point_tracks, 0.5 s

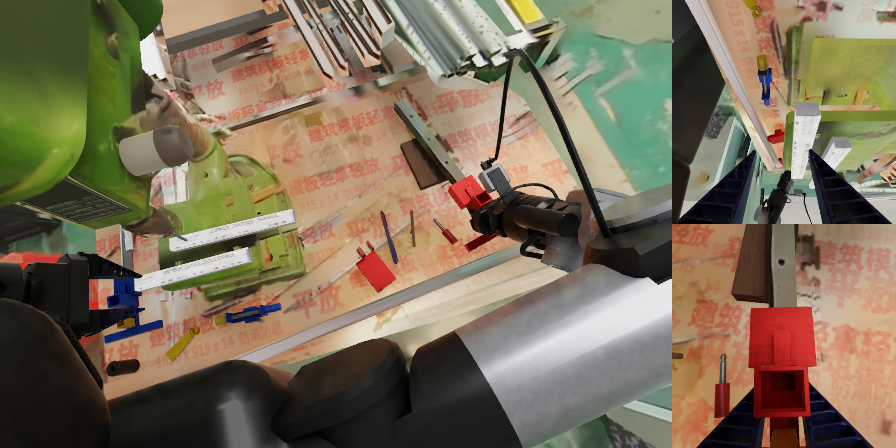R 319 -38 806, -20 -23 95, 88 -47 7, 31. L -330 114 586, 51 15 85, -23 -92 31, 54. Camera 843, -11 -29 -95
0: (512.4, 218.4, 0.691)
1: (467.2, 212.5, 0.804)
2: (486.3, 201.8, 0.807)
10: (49.3, 294.4, 0.484)
11: (134.7, 271.8, 0.598)
12: (137.4, 315.9, 0.575)

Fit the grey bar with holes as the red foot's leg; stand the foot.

0: (521.8, 210.6, 0.712)
1: (487.6, 199.2, 0.827)
2: (495.9, 196.5, 0.826)
10: (67.9, 277.3, 0.484)
11: (149.7, 257.5, 0.597)
12: (153.2, 301.6, 0.574)
